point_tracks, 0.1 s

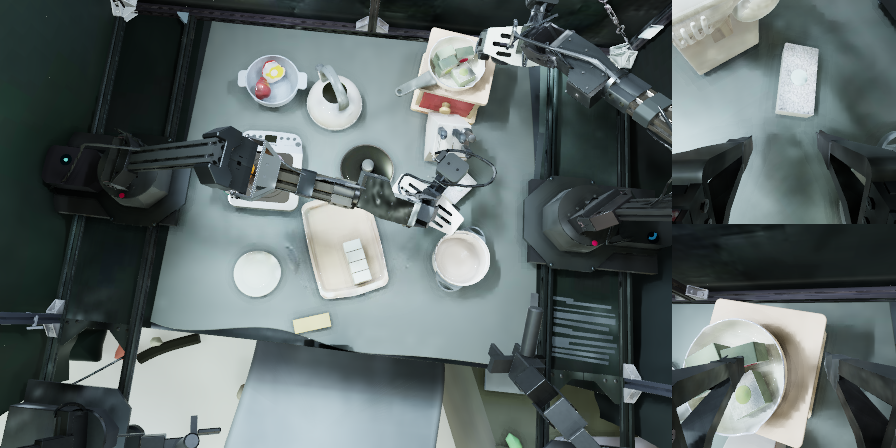R 316 -348 973, -18 -36 92, 97 7 22, 62. L 216 -47 1047, 42 -12 90, 75 61 -27, 55. Camera 1056, 1 -20 -98
0: (526.8, 51.8, 0.863)
1: (475.6, 46.7, 0.964)
2: (512.4, 53.0, 0.982)
10: (421.5, 207.3, 0.939)
11: (450.4, 212.8, 1.037)
12: (422.4, 192.1, 1.057)

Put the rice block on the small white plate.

0: (526.8, 51.9, 0.863)
1: (475.6, 46.7, 0.964)
2: (512.4, 53.0, 0.982)
10: (426.1, 205.7, 0.938)
11: (461.5, 207.1, 1.025)
12: (436.0, 183.6, 1.045)
